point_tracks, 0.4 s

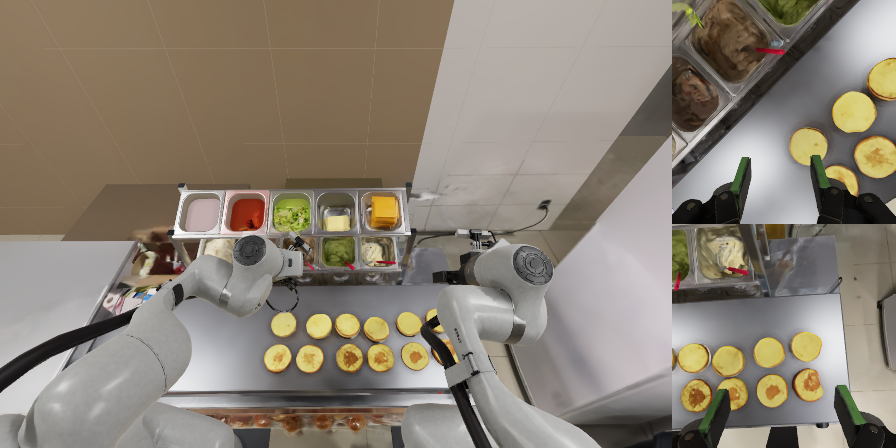R 327 155 848, -2 25 97, 100 2 1, 90. L -163 164 962, 5 32 95, 74 62 -25, 57. Camera 1116, 0 -69 -72
0: (474.2, 276.3, 0.732)
1: (434.7, 279.6, 0.847)
2: (474.4, 280.4, 0.848)
10: (275.0, 269.6, 0.848)
11: (292.7, 284.7, 0.952)
12: (275.4, 268.4, 0.971)

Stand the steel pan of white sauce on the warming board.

10: (297.0, 267.1, 0.878)
11: (309.5, 282.8, 0.981)
12: (297.6, 266.9, 1.000)
